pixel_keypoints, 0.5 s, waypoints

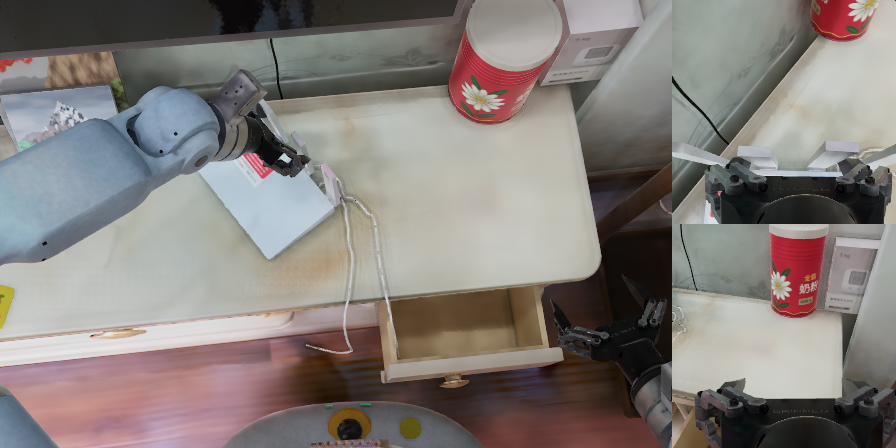R 343 86 1079, -24 -60 76, 95 -31 5, 104. L -69 -130 1177, 39 -7 92, 63 75 -21, 93. Camera 1558, 0 -26 -97

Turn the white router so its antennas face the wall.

L398360499446363509404335496
